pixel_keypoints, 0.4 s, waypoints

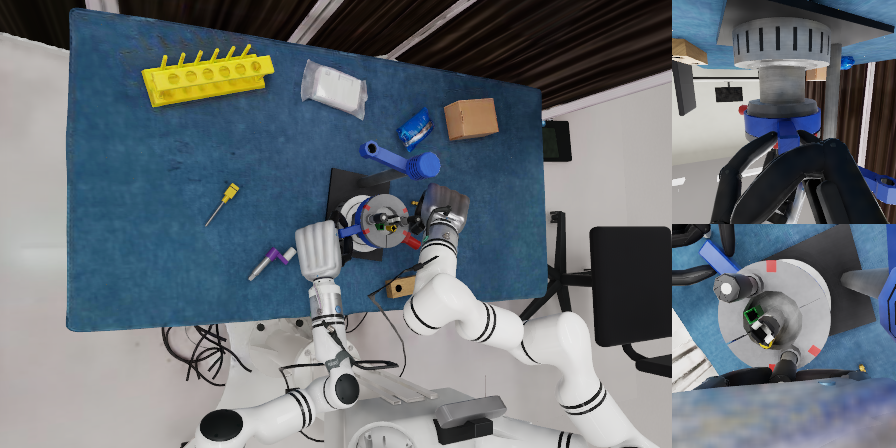R 156 -8 931, -49 18 85, 38 -84 39, 17, tips -9 99 114, -28 114 144, -26 72 85, -38 80 64, -56 81 57. L 24 18 946, 74 -30 60, -31 -95 -9, 17, tips 20 98 105, 48 122 136, 41 79 83, 54 82 67, 68 86 54. Camera 967, 42 -6 -91

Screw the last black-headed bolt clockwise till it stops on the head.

R620476501573511498581479503t499499503i500503501r500500500 L465543500510506501513520499t500500501i500499500
